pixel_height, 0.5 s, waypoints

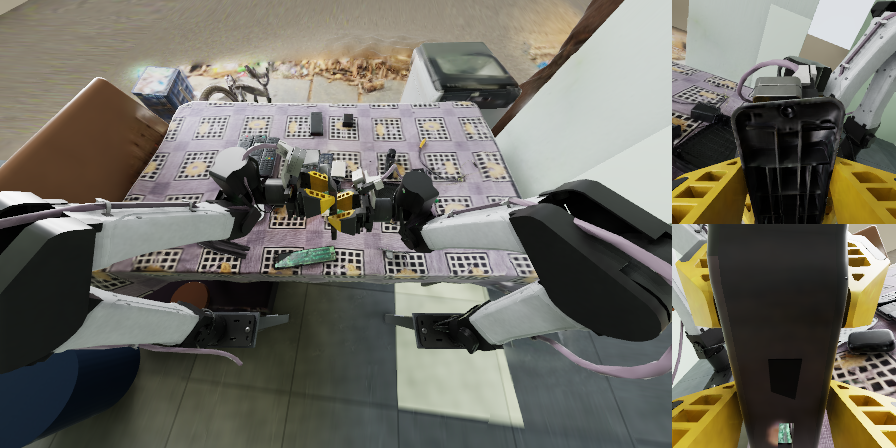R -7 401 216, -100 4 0, 1 36 93, 49. L -17 349 236, 100 1 0, 0 -36 -93, 50. Camera 555, -1 91 42, 100 1 0

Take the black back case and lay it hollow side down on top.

R334211154500500500493 L329192206500499500525
